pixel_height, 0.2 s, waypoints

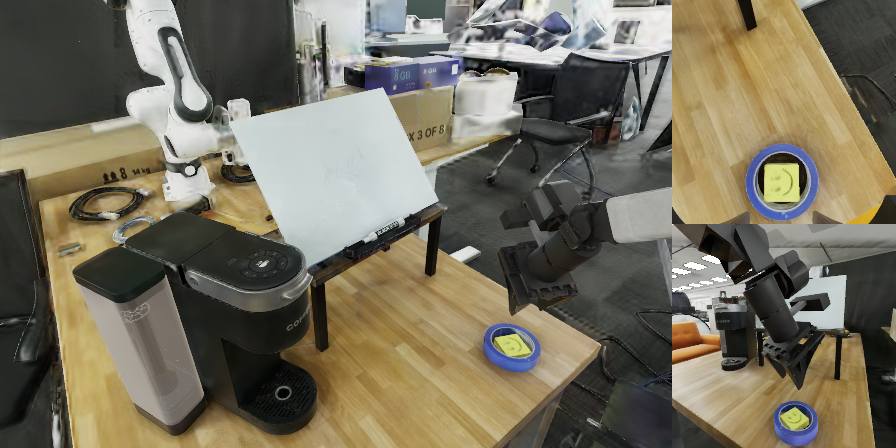R 328 506 538, -10 86 51, 98 0 18, 54. Camera 634, -2 51 86, 100 4 0

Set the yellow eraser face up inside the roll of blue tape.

R531310130499500500501
